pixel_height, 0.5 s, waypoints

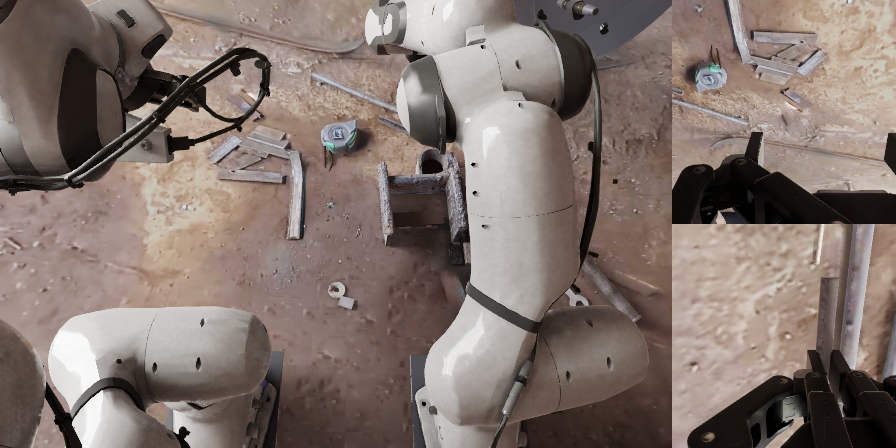R 179 896 829, 0 100 2, -48 1 -88, 12. L -256 526 465, 3 88 47, -100 0 6, 89. Camera 969, -2 89 46, 100 2 0

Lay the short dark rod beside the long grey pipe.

R410098032498502500488
